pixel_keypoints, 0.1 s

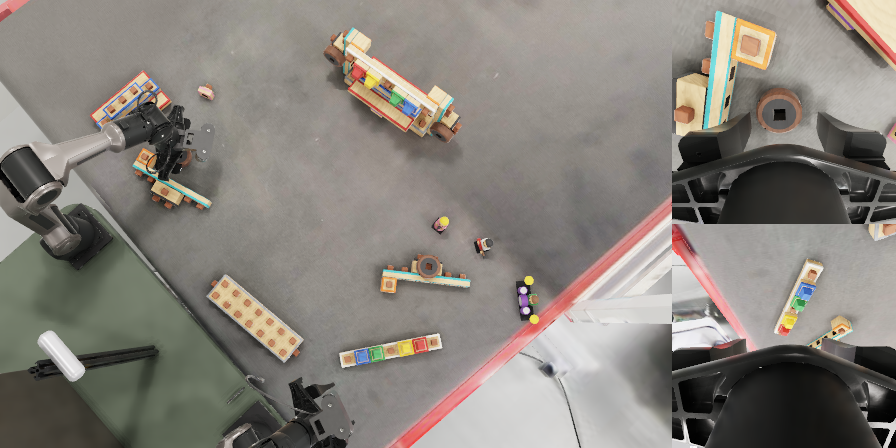R 2 341 1249, 49 -16 86, -49 -87 11, 72. L -351 -163 1498, 1 13 99, 18 -97 13, 72. Camera 1498, 0 -14 -99

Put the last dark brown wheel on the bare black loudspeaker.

R468813500514807500489737500 L332374509349365509339427507
